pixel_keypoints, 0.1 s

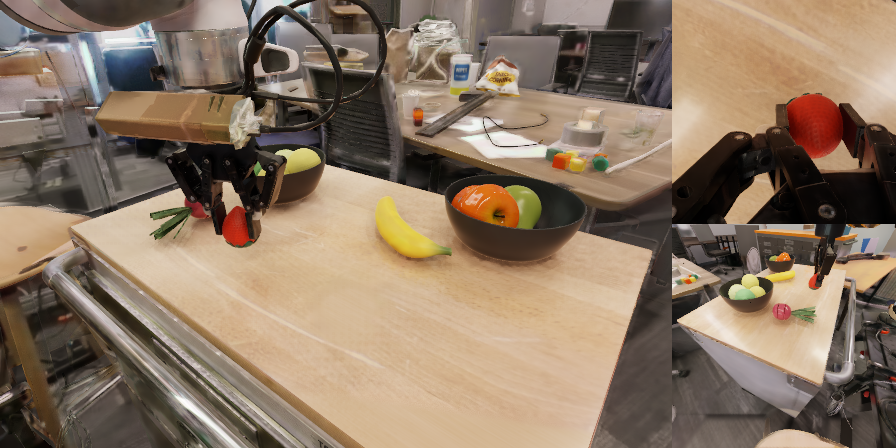R -118 2 494, 5 87 49, -96 -10 26, 40. Camera 292, -3 -88 -47

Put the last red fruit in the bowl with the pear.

R387339477413491487397489466
